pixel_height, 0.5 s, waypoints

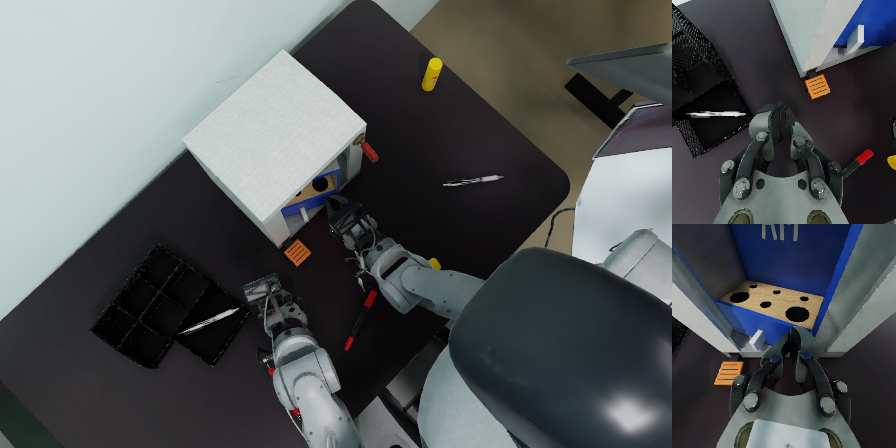R -16 1222 288, -65 20 73, 74 0 67, 0. L -123 1225 98, -30 68 67, 91 1 41, 0. Camera 1334, 0 98 19, 100 0 0

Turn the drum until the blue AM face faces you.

R337187113500515500500 L277290113501501500500
